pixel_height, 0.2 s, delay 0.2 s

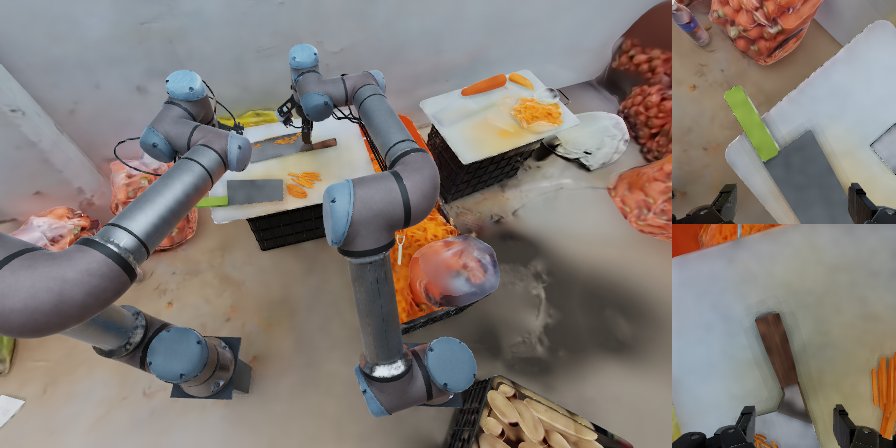R -86 908 838, -3 100 7, -5 7 -100, 65. L -329 836 640, -4 100 5, 45 -3 89, 88. Camera 1441, 1 88 48, 100 -1 0

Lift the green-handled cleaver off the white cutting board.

R308134533500500500501 L208187535505449512500
